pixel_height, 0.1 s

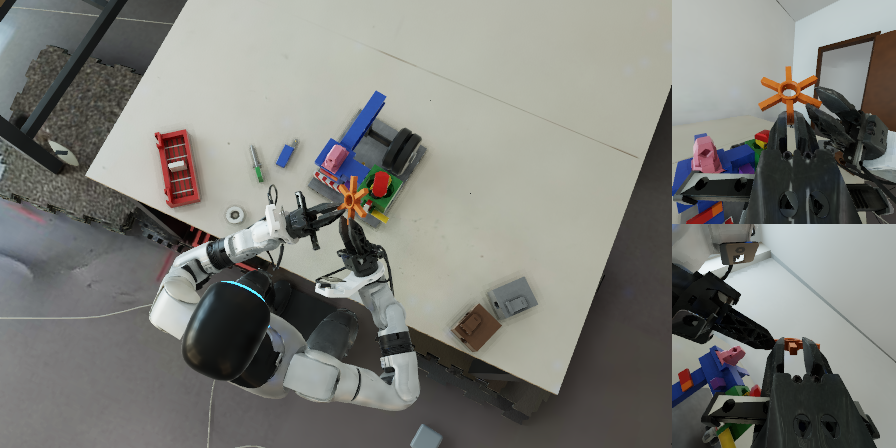R 23 1116 267, -34 -58 74, 56 -76 -33, 24. L 7 1137 299, 87 -45 22, 21 -8 -97, 9. Camera 1398, 0 97 23, 100 0 0

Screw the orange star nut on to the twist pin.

R347221284500500500499 L339209261500500500491
